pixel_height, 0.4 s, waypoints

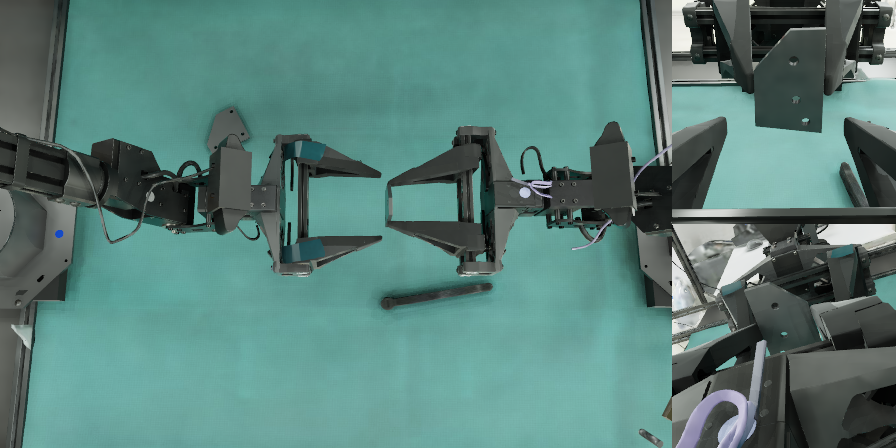R 55 604 144, -100 0 0, 0 -1 100, 37. L 23 627 146, 100 0 -1, -1 0 -100, 65. Camera 805, -2 98 20, 100 2 0

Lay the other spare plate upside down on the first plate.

R399203201500500500463 L381206178500500500501
